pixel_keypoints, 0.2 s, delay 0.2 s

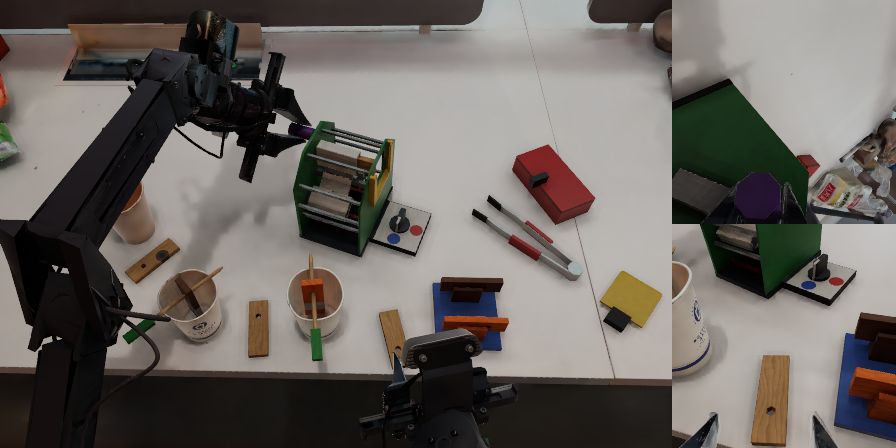R 93 159 661, -21 -49 84, 97 -16 15, 42. L -49 -131 806, 63 11 77, 28 -95 -9, 18. Camera 711, -4 -57 -82

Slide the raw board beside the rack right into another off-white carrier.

R610850521548728515601712513 L403326498469348498464375497
